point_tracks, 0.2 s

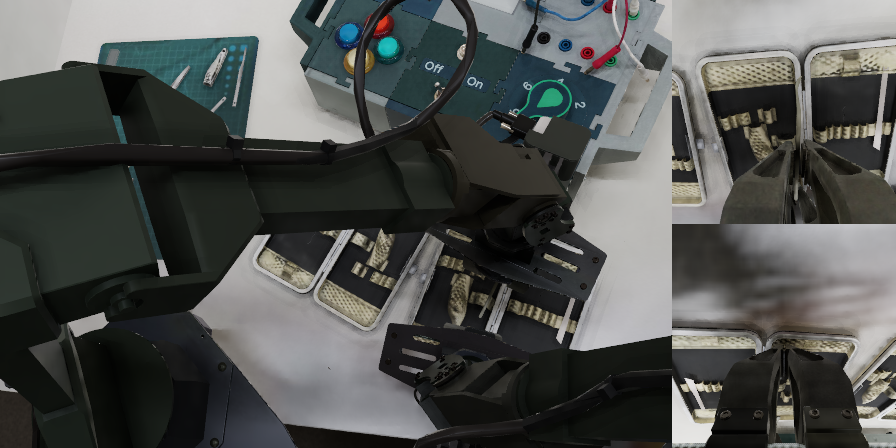R 133 124 677, 18 -1 98, -96 -22 17, 0. L 161 46 649, 16 34 93, 86 41 -30, 2. Camera 712, -18 -29 -94
0: (469.7, 372.6, 0.559)
1: (477.4, 348.5, 0.675)
2: (457.7, 343.5, 0.679)
10: (512.2, 230.7, 0.538)
11: (512.3, 276.5, 0.646)
12: (490.7, 266.7, 0.653)

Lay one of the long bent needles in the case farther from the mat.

0: (471.1, 373.9, 0.559)
1: (479.5, 349.6, 0.675)
2: (459.9, 344.7, 0.679)
10: (548.5, 247.7, 0.535)
11: (540.5, 291.0, 0.644)
12: (520.7, 282.3, 0.649)
